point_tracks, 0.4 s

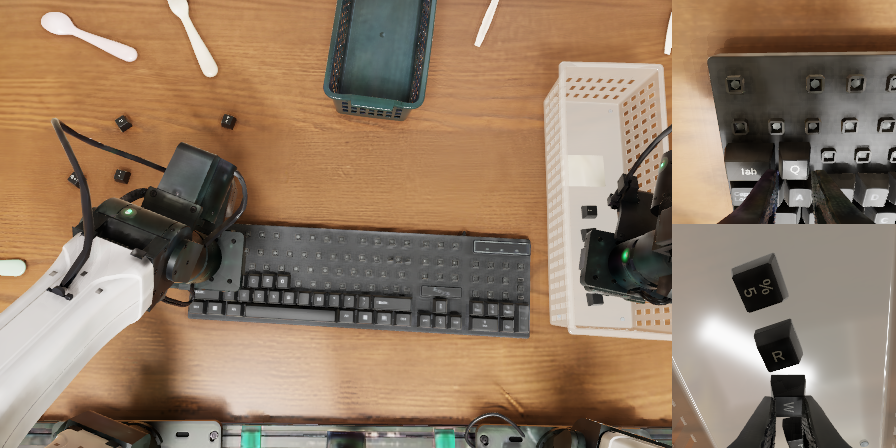R 332 66 688, 2 22 98, 98 21 -6, 14. L -150 50 683, 4 13 99, 100 7 -5, 19. Camera 719, -2 -21 -98
0: (650.2, 261.4, 0.571)
1: (584.8, 273.1, 0.689)
2: (611.7, 278.8, 0.687)
10: (186.7, 257.1, 0.564)
11: (232.1, 265.1, 0.681)
12: (201.8, 262.8, 0.684)

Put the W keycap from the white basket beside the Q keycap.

0: (655.5, 260.1, 0.563)
1: (591.5, 269.1, 0.681)
2: (613.6, 273.8, 0.680)
10: (184.4, 257.0, 0.556)
11: (231.5, 262.0, 0.674)
12: (202.0, 259.8, 0.676)
